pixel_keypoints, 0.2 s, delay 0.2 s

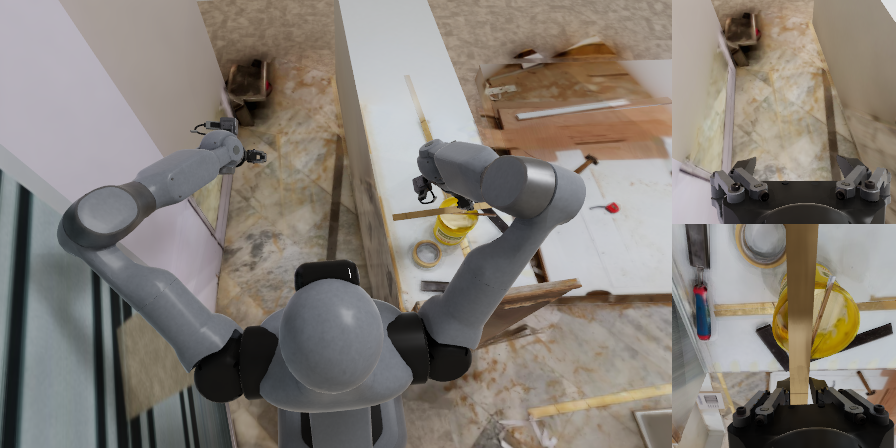R 402 -54 1154, 54 32 78, -14 -88 45, 22. L -277 -210 1236, 2 -10 99, 100 4 -2, 90. Camera 1242, -2 -46 -89

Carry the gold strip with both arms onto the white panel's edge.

R622451500635478504633469496 L405400498433406496400404500
